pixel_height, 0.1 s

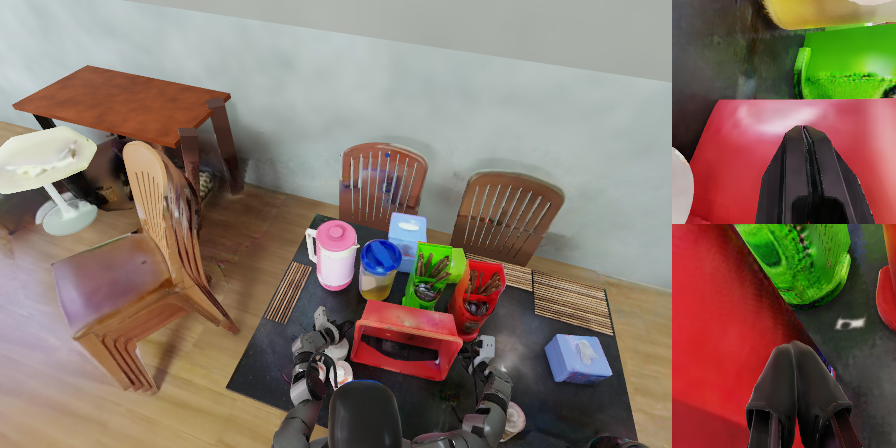R 385 1036 455, -44 34 84, 82 53 21, 0. L 74 1040 517, 69 43 58, 43 -89 15, 0. Camera 1151, 2 74 67, 100 -2 0

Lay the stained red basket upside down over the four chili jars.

R448344109500495505500 L356325108494498499500
